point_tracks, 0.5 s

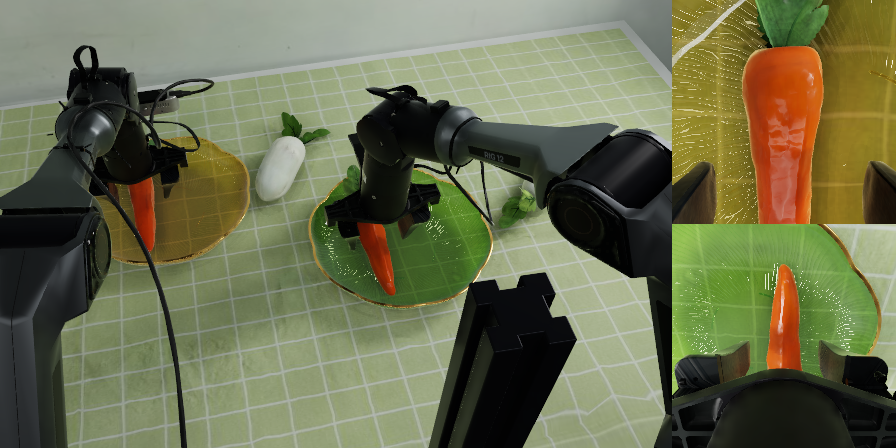R 55 12 920, -3 53 85, -97 21 -16, 66. L -273 -45 969, -6 46 89, 97 -18 16, 61. Camera 757, 0 -65 -76
0: (384.9, 181.2, 0.818)
1: (407.7, 226.7, 0.927)
2: (345.9, 240.1, 0.913)
10: (122.8, 143.9, 0.863)
11: (170.5, 186.9, 0.976)
12: (111.7, 196.8, 0.963)

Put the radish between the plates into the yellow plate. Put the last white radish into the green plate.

0: (411.0, 147.6, 0.788)
1: (431.0, 190.5, 0.901)
2: (374.8, 219.2, 0.879)
10: (164.9, 117.5, 0.823)
11: (215.1, 158.0, 0.938)
12: (154.1, 158.1, 0.937)
